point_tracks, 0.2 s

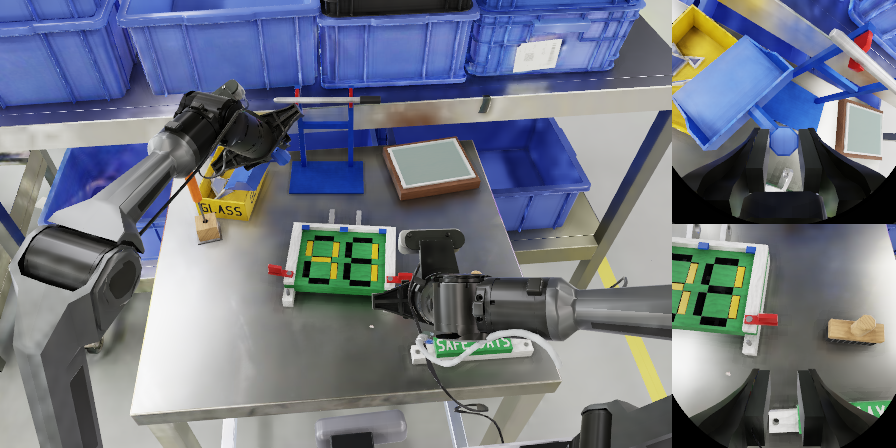R 127 103 762, 1 9 100, 100 -3 -1, 21. L -102 -124 897, 23 3 97, 82 -55 -17, 24. Camera 736, -2 -67 -75
0: (442.0, 300.8, 0.642)
1: (411.9, 297.0, 0.762)
2: (440.6, 296.2, 0.762)
10: (246.4, 135.2, 0.781)
11: (285.3, 141.6, 0.893)
12: (264.2, 156.7, 0.901)

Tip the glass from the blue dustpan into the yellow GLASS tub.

0: (442.1, 300.7, 0.642)
1: (412.2, 297.0, 0.762)
2: (440.4, 296.1, 0.762)
10: (239.2, 127.4, 0.777)
11: (278.4, 137.5, 0.889)
12: (269.6, 145.3, 0.893)
